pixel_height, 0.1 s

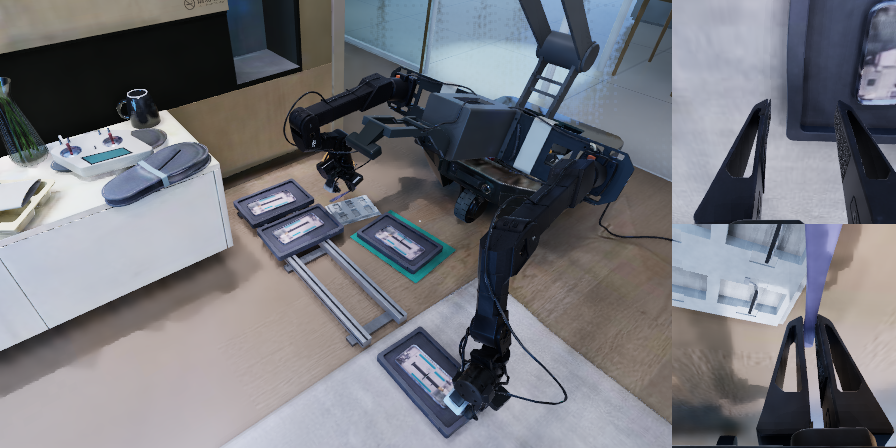R 56 962 1299, 18 96 20, -69 -2 73, 7. L 313 934 466, 0 100 0, -58 0 81, 33. Camera 1024, 0 66 75, 100 0 0

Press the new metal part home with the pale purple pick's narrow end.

R361197068492500505493 L475400090500500500501
